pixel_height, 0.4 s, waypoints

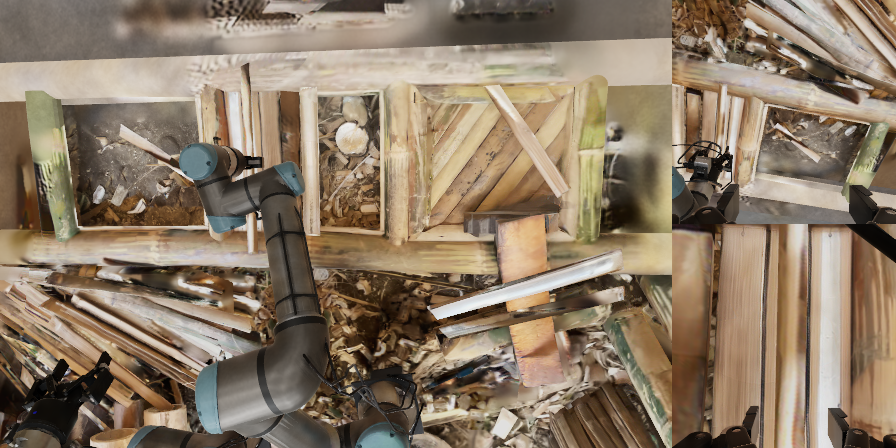R -442 1296 22, 0 100 0, -100 0 -2, 58. L -614 850 -353, -10 87 47, -98 0 -21, 87. Camera 1446, -15 98 -10, 99 15 0

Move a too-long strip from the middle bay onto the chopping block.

R248162140500500500460 L087358595500500500501
